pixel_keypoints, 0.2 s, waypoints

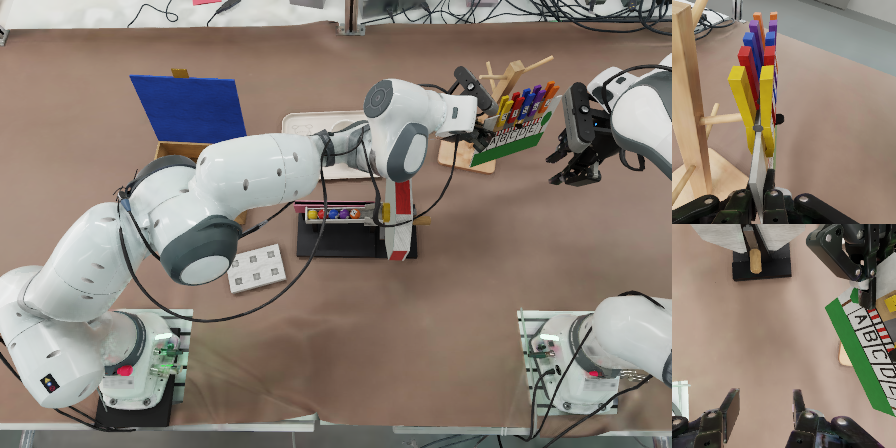R 447 -112 815, -21 36 91, 8 -92 39, 45. L 347 -204 913, 79 3 61, 36 79 -50, 4. Camera 1046, -1 -32 -95

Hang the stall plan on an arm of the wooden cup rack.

R766369500720437501716400498 L619351505654370505649362502
